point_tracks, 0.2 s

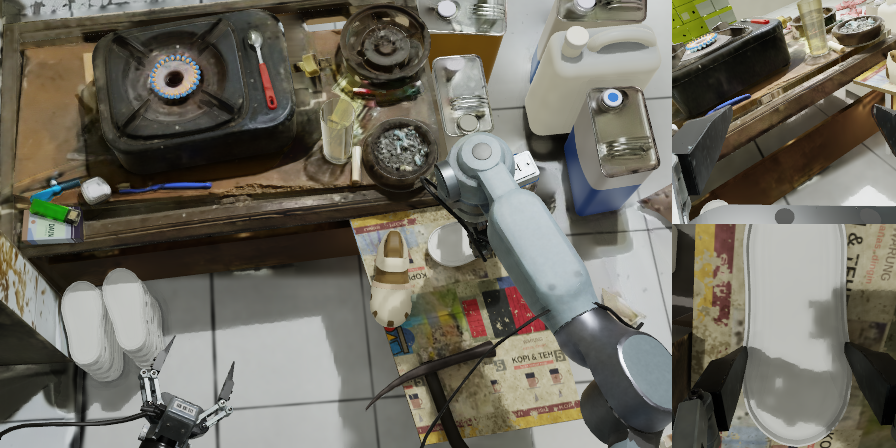R 225 23 1459, 9 34 93, 35 87 -35, 65. L -186 179 1215, 29 -80 53, 90 42 14, 89. Camera 1405, 0 -36 -93
0: (473.3, 212.0, 1.347)
1: (458.9, 215.7, 1.474)
2: (479.5, 259.7, 1.444)
10: (170.2, 430.0, 1.152)
11: (239.0, 366.6, 1.223)
12: (168.1, 335.7, 1.208)

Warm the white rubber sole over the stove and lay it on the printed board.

0: (474.3, 207.5, 1.328)
1: (462.1, 220.0, 1.449)
2: (474.3, 243.0, 1.435)
10: (179.7, 428.8, 1.155)
11: (248.0, 366.2, 1.227)
12: (178.4, 334.3, 1.209)
